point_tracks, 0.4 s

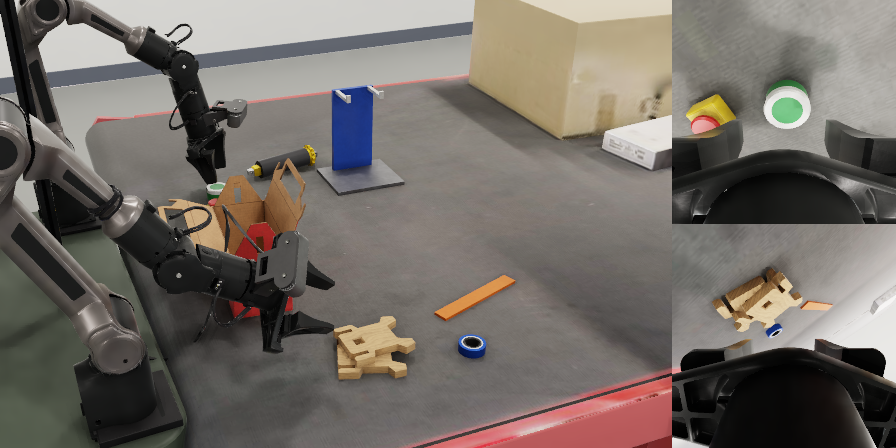R -17 111 1061, 78 31 54, 1 -87 50, 59. L -242 -108 1552, 24 87 43, 11 -47 88, 69. Camera 692, 0 -88 -47
0: (249.1, 281.4, 0.997)
1: (322.8, 332.8, 1.041)
2: (323.7, 279.3, 1.081)
10: (195.8, 114.2, 1.501)
11: (220.3, 161.3, 1.591)
12: (209.4, 179.3, 1.513)

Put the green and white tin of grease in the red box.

0: (249.2, 281.4, 0.997)
1: (322.8, 333.0, 1.041)
2: (323.7, 279.2, 1.081)
10: (196.5, 118.3, 1.505)
11: (220.7, 165.0, 1.595)
12: (210.0, 183.1, 1.518)
